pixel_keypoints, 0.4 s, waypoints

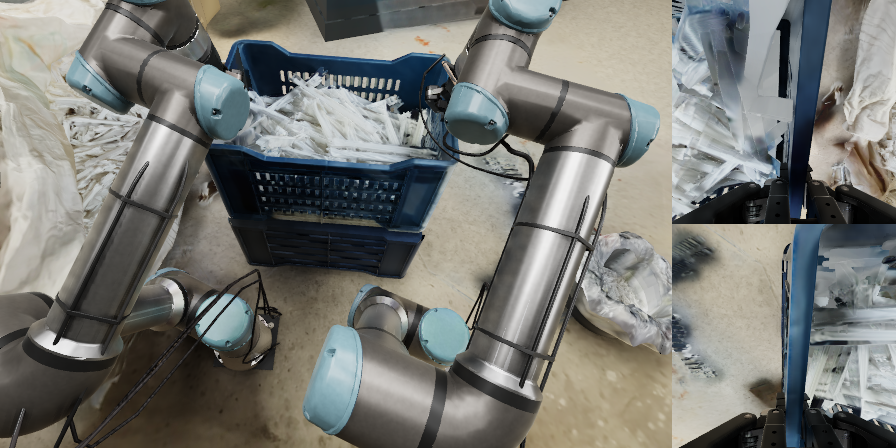R 226 -219 726, 1 13 99, -100 -8 2, 14. L -233 -259 735, 1 13 99, -100 -8 2, 14. Camera 1010, 2 -49 -87

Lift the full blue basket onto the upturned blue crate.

R631303507615347506606346506 L364272506381319505390320505
